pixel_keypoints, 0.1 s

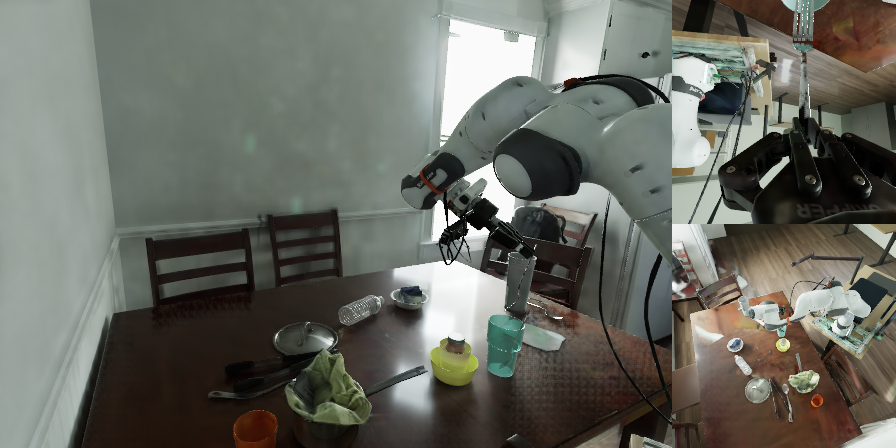R 462 68 887, 65 66 -36, 58 -13 80, 16. Camera 580, 3 -98 -22

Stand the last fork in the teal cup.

R638501514679547523679544508
